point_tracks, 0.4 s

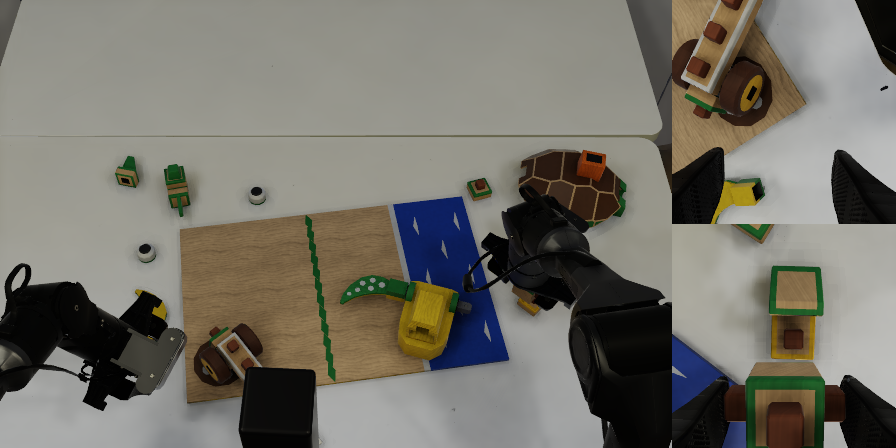R 272 89 1170, 17 40 90, 73 56 -39, 53. L -229 178 1037, 30 40 87, -43 87 -26, 55. Camera 1082, 0 -58 -82
0: (531.2, 255.5, 1.062)
1: (506.7, 271.6, 1.184)
2: (548.9, 302.2, 1.156)
10: (101.3, 338.6, 0.933)
11: (138.8, 392.9, 1.027)
12: (167.6, 338.8, 1.046)

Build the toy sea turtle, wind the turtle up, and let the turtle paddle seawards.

0: (533.2, 262.7, 1.078)
1: (521.6, 286.9, 1.192)
2: (539.9, 300.9, 1.178)
10: (101.3, 338.6, 0.933)
11: (138.7, 393.2, 1.027)
12: (167.8, 338.5, 1.046)
